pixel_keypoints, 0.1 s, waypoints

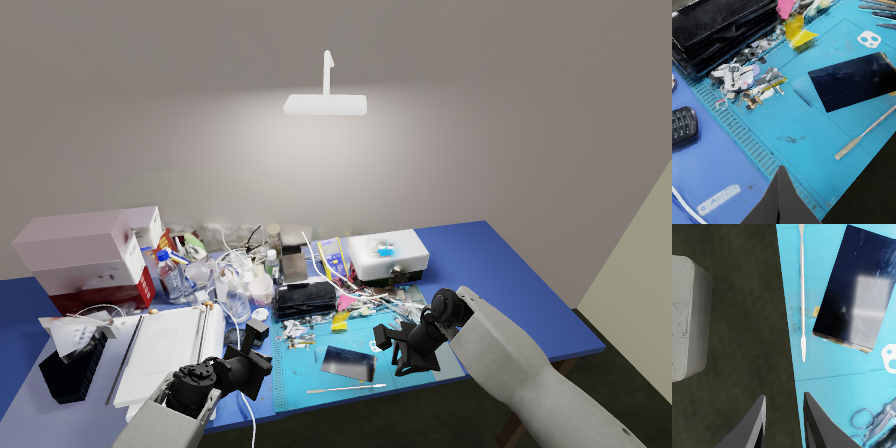R 138 317 734, -41 75 51, -7 -59 81, 23. L -151 305 734, 42 15 90, 84 31 -44, 0. Base. Camera 807, -1 -81 -59

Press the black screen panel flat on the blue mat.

R590672499562735495558703503 L395726500436709500429703500 B500500498
